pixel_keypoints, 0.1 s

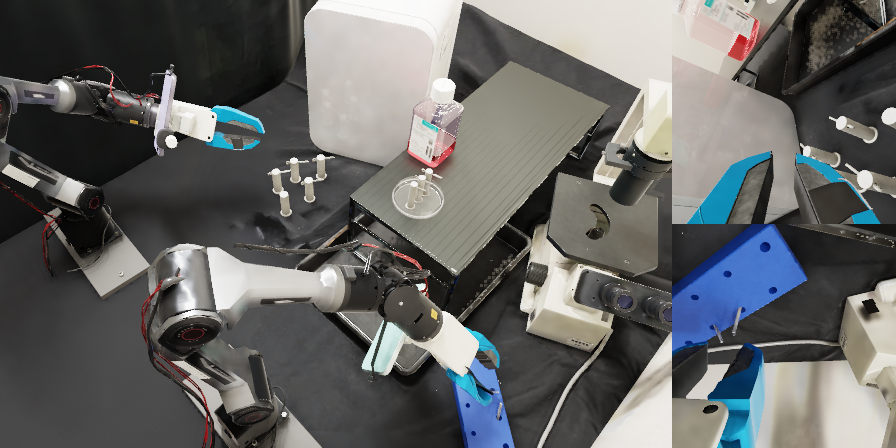R 245 250 831, 62 52 59, 45 -85 28, 30. L -160 -182 1066, 95 19 26, -28 89 36, 13. Camera 904, 0 -62 -79

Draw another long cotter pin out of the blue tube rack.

R617697509645761508658715509 L365348500421382501425355499
